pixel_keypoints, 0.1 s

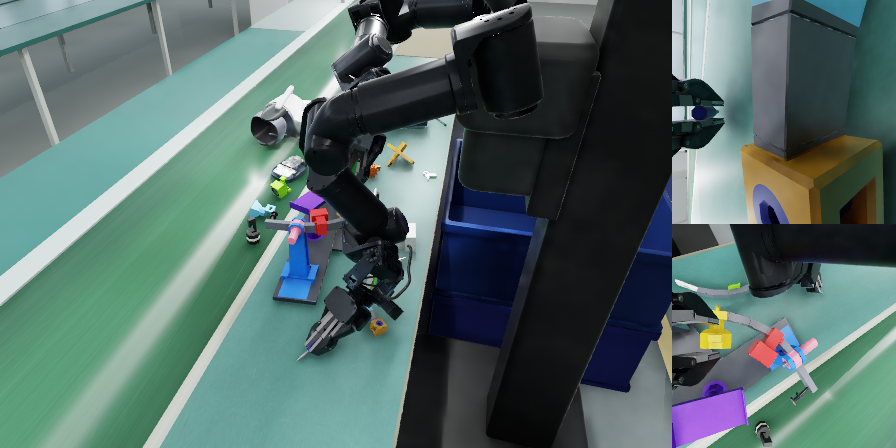R 34 -98 1125, -30 92 23, -74 -38 55, 29. L -40 241 992, -65 76 7, 50 49 -71, 13. Camera 788, 0 -82 -57

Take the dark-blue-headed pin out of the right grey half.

R531359500524442498506429502 L519613500487693494474668508
